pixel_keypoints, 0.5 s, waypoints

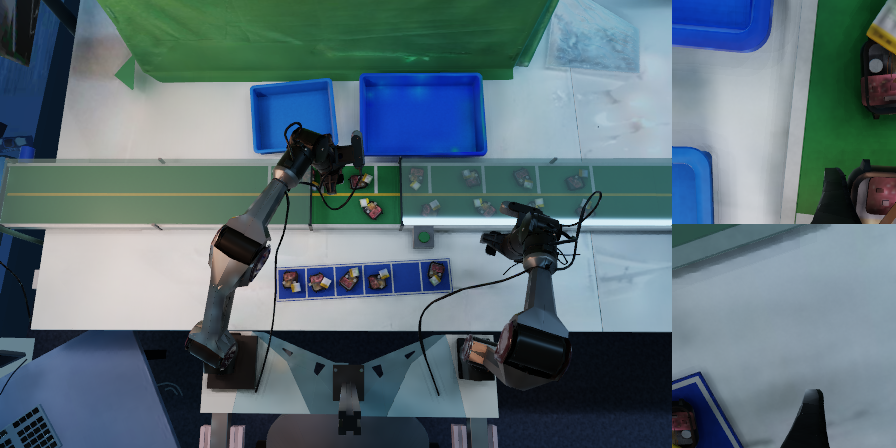R 394 68 1146, 2 26 97, 95 28 -10, 57. L 5 -128 1211, 27 16 95, 8 98 -19, 39. Camera 1231, -2 -24 -97

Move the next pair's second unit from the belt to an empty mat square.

R684526500650535500684551500 L499423490512451494511435489
